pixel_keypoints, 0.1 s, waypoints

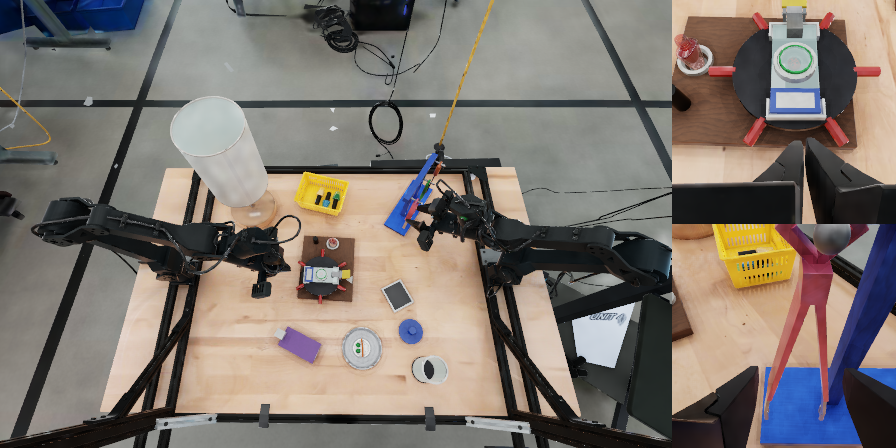R 225 -26 922, -71 -22 67, 55 -77 33, 44. L -133 120 858, 65 34 68, -3 91 -42, 0. Camera 932, -1 -41 -91

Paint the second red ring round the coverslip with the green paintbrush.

R627506493581506493592478496 L414550499451572500451561500
